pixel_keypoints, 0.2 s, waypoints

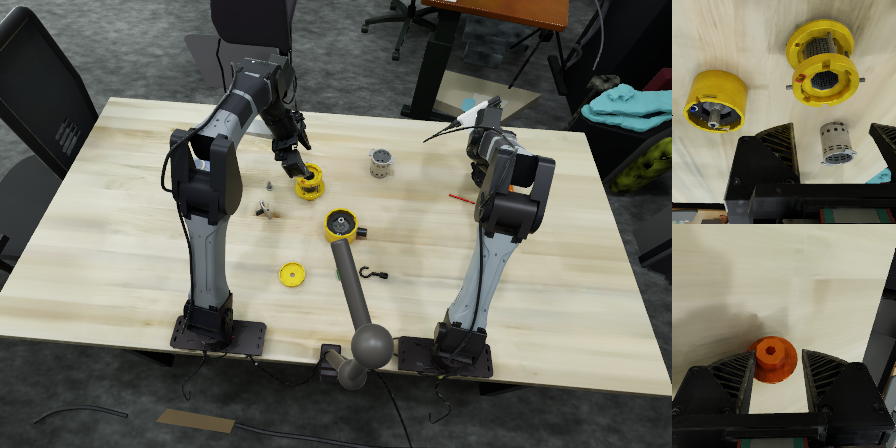R 469 -128 1015, 64 23 73, 75 -40 -53, 44. L -80 -163 920, 32 46 83, -3 -87 49, 74. Camera 846, 2 -50 -87

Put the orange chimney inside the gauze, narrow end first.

R653413505656443505678427506 L447355500468384498468424502
